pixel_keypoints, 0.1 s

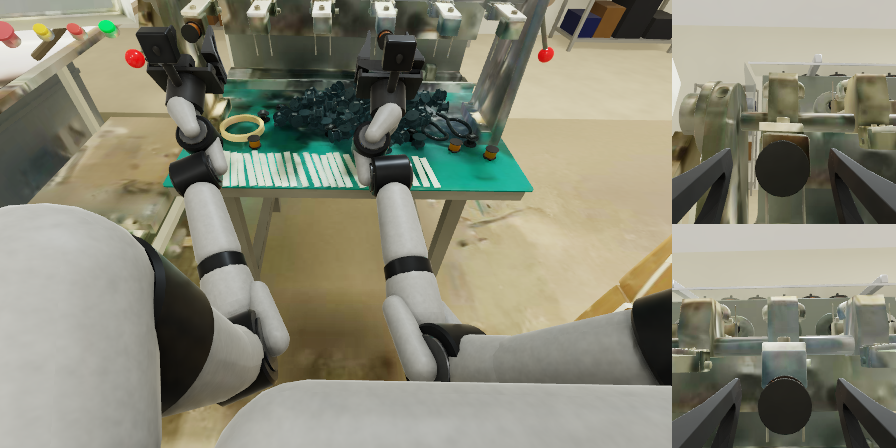R 87 -313 562, 2 -99 16, 100 2 2, 60. L -242 -319 557, 1 -99 16, 100 1 0, 61. Base. Camera 420, 1 -69 -72

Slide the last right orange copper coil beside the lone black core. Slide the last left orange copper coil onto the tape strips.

R551324498529223497573226496 L351315500379217500335217500 B500500500
